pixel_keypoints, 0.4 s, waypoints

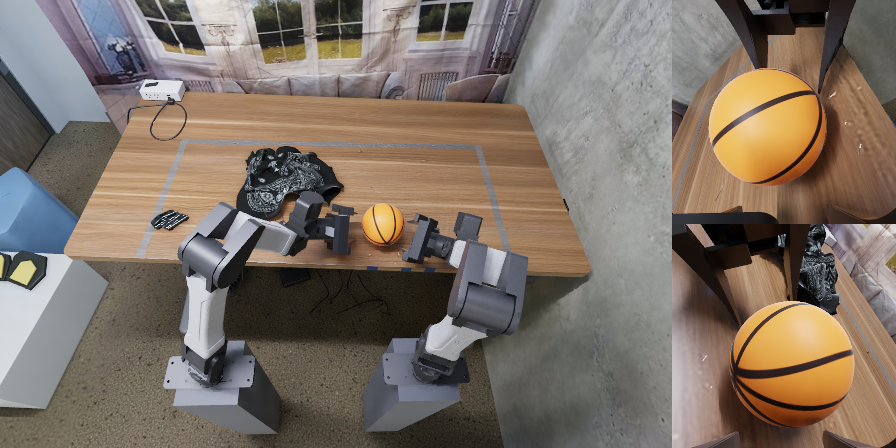R 198 33 1004, -73 -25 64, 30 -95 -3, 73. L 46 7 1021, 88 1 48, -8 99 12, 73. Camera 887, 3 -56 -83

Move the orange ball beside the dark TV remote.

R600533514557538515568493519 L492497507528523508530470504
